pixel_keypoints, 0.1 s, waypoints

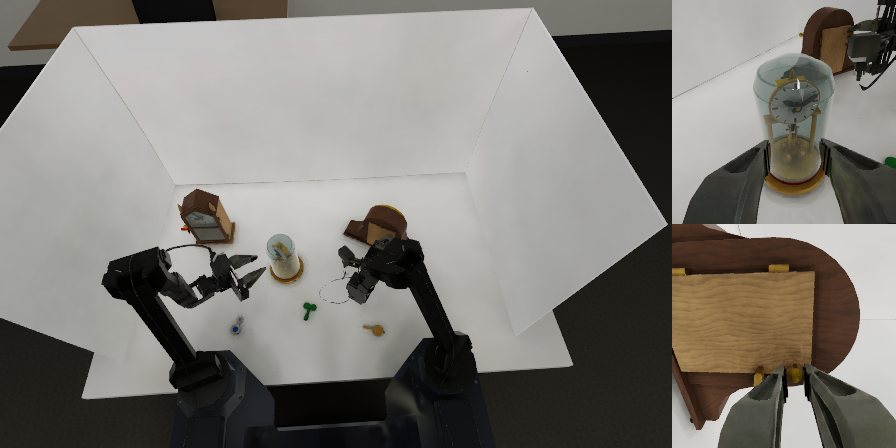R 161 49 1104, 48 -70 54, 0 -61 -79, 11. L -229 119 1063, 78 -37 51, 60 68 -42, 39. Camera 1092, -2 -53 -85

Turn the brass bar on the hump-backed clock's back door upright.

R521562506540522501541517507 L386589499429573498418548501
